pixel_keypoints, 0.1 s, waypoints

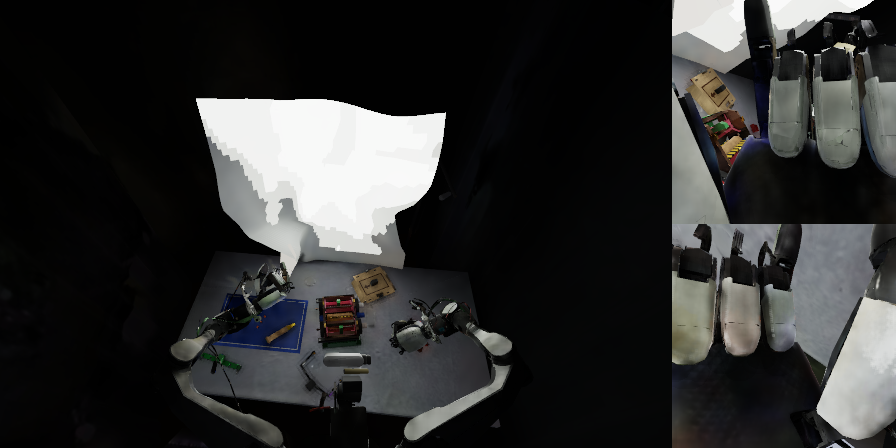R 251 406 1154, 5 46 89, 83 -52 22, 55, tips 42 112 71, 46 32 78, 26 76 6, 41 75 -7, 54 72 -21. L -220 150 1068, 11 -50 86, 97 -12 -20, 45, tips 44 -106 70, 44 -35 72, 25 -71 7, 30 -78 -18, 50 -69 -22. Camera 1209, 1 -64 -77

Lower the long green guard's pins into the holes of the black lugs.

R575644509560666500579652500t500500500i500501500 L418587497433551501419559499t500499500i500501500r500500500
